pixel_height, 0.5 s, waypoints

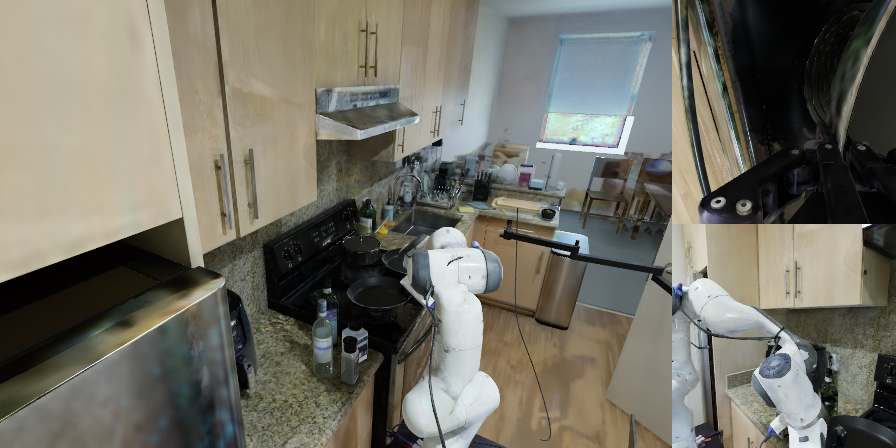R 283 861 1270, -38 86 34, -67 -51 55, 6. Camera 1021, 0 37 93, 100 0 0

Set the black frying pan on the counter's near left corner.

R404298186502501504494
